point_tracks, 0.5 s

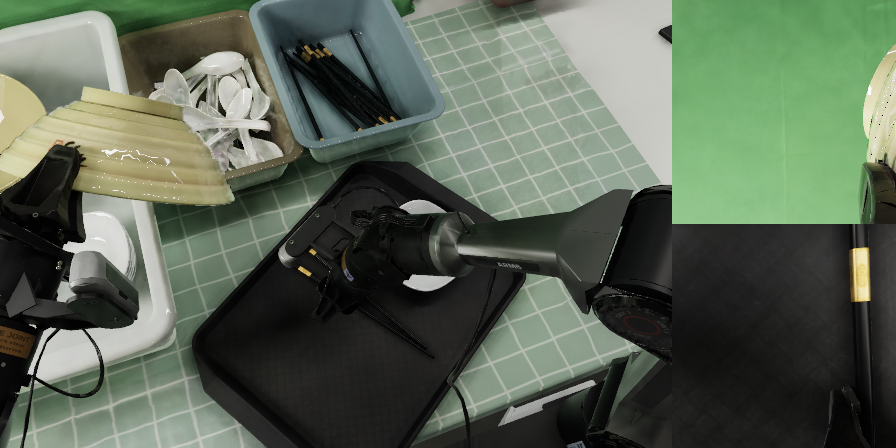R 10 85 777, -18 30 94, 62 -70 35, 38. L -219 -48 465, 20 -90 38, 1 39 92, 4. Camera 749, 0 -45 -89
0: (362.9, 265.6, 0.664)
1: (329.7, 302.3, 0.766)
2: (356.0, 270.5, 0.787)
10: (6.4, 305.7, 0.419)
11: (74.8, 172.4, 0.476)
12: (61.7, 157.9, 0.454)

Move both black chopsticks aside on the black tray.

0: (363.9, 265.2, 0.663)
1: (340.4, 292.0, 0.772)
2: (349.4, 281.1, 0.778)
10: (6.6, 305.8, 0.420)
11: (73.7, 171.2, 0.474)
12: (63.0, 159.3, 0.456)
